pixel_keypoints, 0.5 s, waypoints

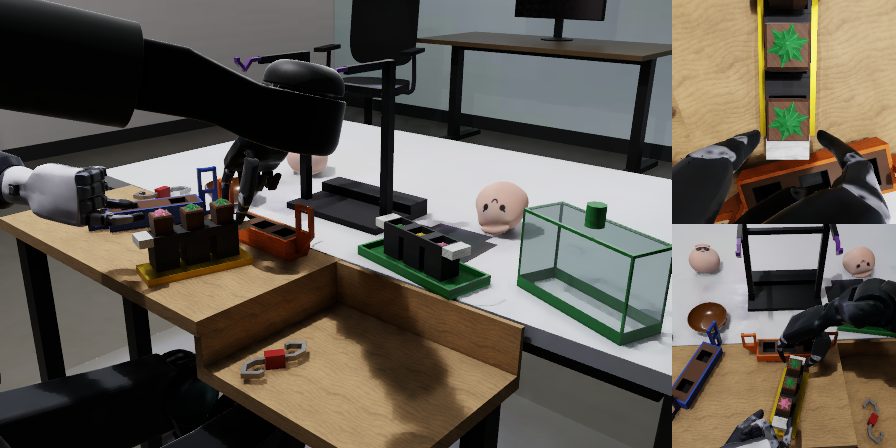R -154 -15 1037, -20 96 21, -51 -28 82, 44, tips -3 90 170, -5 152 186, -15 93 120, -33 96 122, -55 97 119. L -287 -19 973, 84 2 54, 51 32 -80, 44, tips -1 105 160, -1 172 167, 8 104 106, 27 105 107, 46 109 110. Camera 418, -1 -94 -34

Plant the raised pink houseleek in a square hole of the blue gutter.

R411367499407495498389475502t500501500i500500500 L209492501307501497294479502t500501500i500500500
